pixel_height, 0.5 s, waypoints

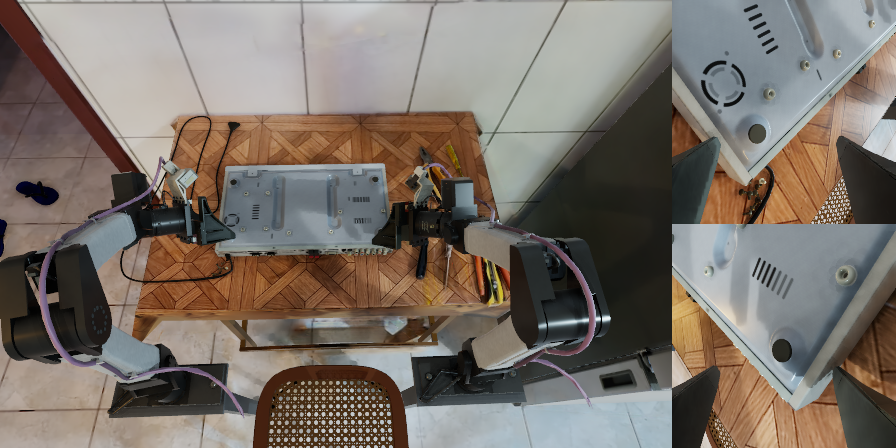R 131 803 398, -76 55 35, 65 62 45, 84. L -253 777 396, 76 51 41, 65 -63 -43, 87. Camera 856, 1 88 47, 100 -1 0

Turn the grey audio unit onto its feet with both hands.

R388235052499497501499 L222235065495499502500
